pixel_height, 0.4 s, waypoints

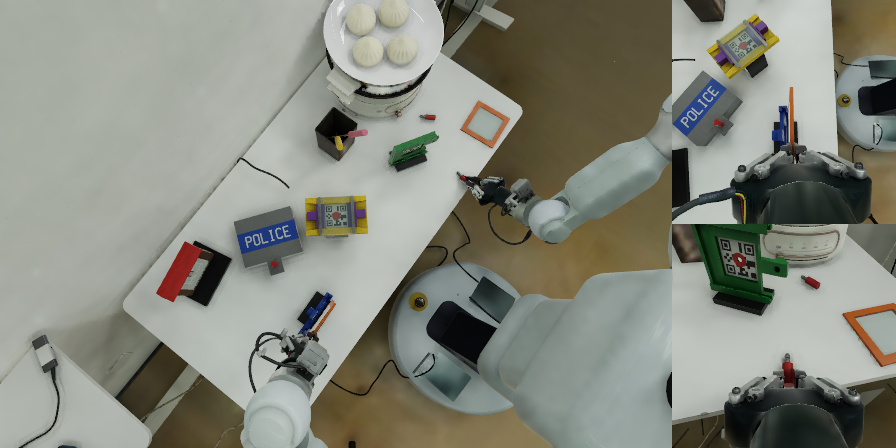R 382 1162 331, -44 71 55, 78 0 63, 14. L -50 912 -89, 13 94 31, 81 8 -58, 4. Camera 1176, 0 99 17, 100 0 0

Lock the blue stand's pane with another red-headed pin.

R466180014500500500486 L307330258495498495496
